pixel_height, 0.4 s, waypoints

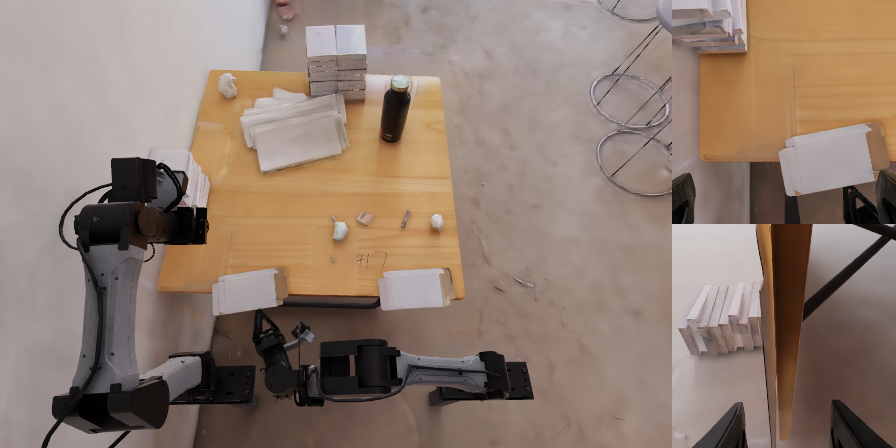R -188 991 264, -38 1 92, 2 100 0, 42. L -308 705 369, 0 89 45, 100 1 -2, 89. Camera 986, -1 88 47, 100 1 0

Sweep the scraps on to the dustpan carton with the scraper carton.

R259309004500504502499 L182226281500500501499
